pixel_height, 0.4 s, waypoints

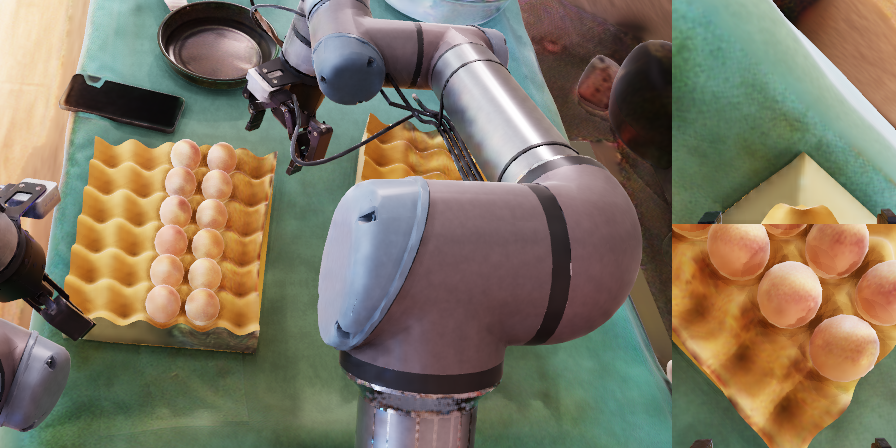R 51 818 750, -17 98 -6, -67 -7 74, 88. L -182 825 470, 31 93 20, -72 9 69, 87. Camera 909, 14 79 60, 98 -17 0

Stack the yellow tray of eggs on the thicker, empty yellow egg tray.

R262172050499500500500 L075315046500500500500
